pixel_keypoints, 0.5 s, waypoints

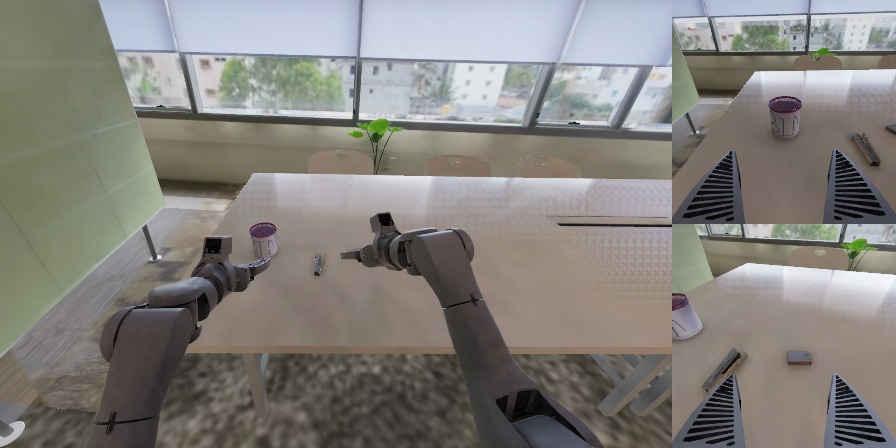R 81 88 838, -25 12 96, 96 -13 26, 118. L -250 102 745, -2 -9 100, 100 2 2, 119. Base. Camera 583, 2 -86 -50

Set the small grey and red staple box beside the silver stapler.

L393573500435556500384555500 B525500500
